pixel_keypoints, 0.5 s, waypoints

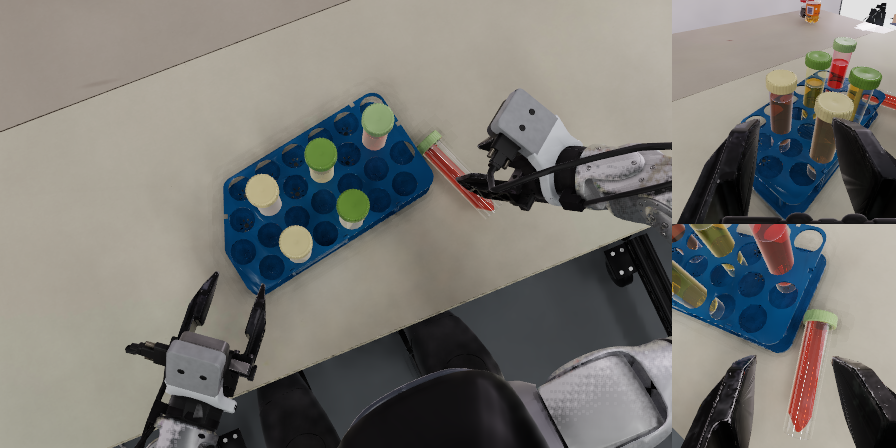R 152 -65 762, -65 -14 75, 52 -79 31, 44. L -97 64 694, 27 -90 34, 96 27 -4, 43. Camera 847, 0 -16 -99

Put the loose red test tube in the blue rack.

R735399520633445531665384538 L361779500434612500369583500
